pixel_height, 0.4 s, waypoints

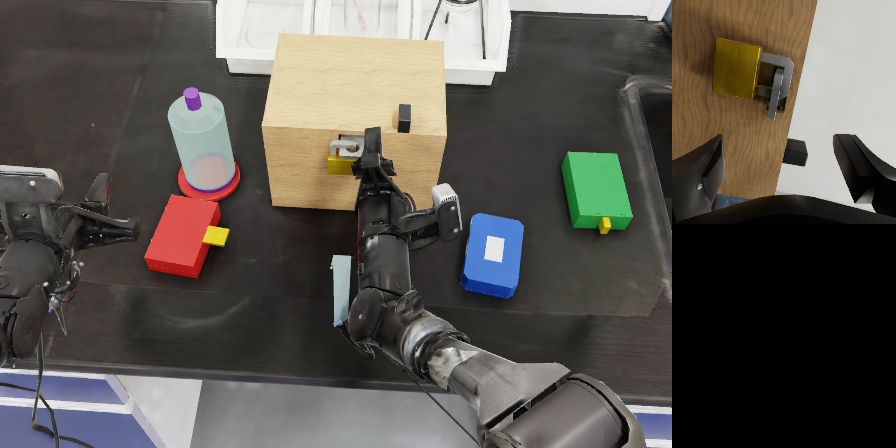R 54 640 537, 3 1 100, -19 -98 1, 78. L -290 595 465, 7 29 96, -100 -2 8, 36. Camera 816, 0 82 57, 100 0 0

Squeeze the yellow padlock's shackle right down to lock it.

R467143217494495441499 L083184219499500500499
